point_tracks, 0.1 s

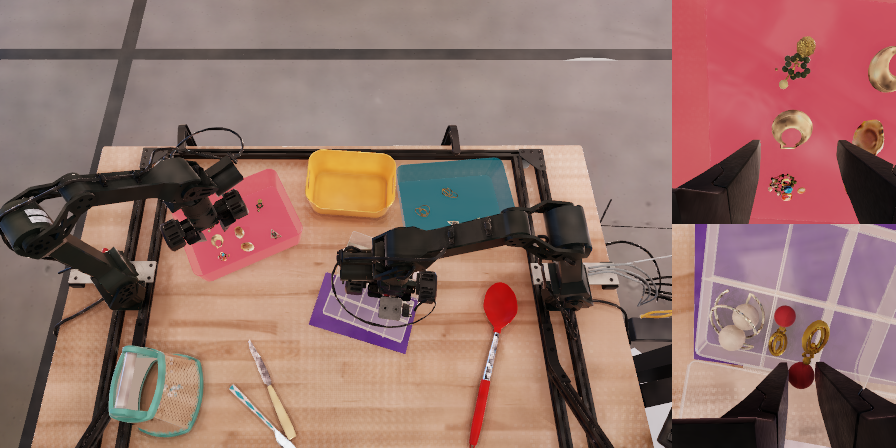R 108 144 1034, -1 41 91, -99 -11 4, 12. L -275 21 1095, 0 40 91, 87 -46 20, 40. Camera 1052, 0 -41 -91
0: (393.7, 274.0, 0.924)
1: (394.9, 293.1, 1.033)
2: (379.6, 291.3, 1.034)
10: (199.1, 210.1, 0.985)
11: (225.2, 227.0, 1.101)
12: (200.7, 239.4, 1.089)

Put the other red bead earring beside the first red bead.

0: (393.0, 275.8, 0.934)
1: (392.8, 294.4, 1.043)
2: (380.8, 292.9, 1.044)
10: (199.1, 210.1, 0.985)
11: (225.3, 227.0, 1.101)
12: (200.6, 239.5, 1.089)
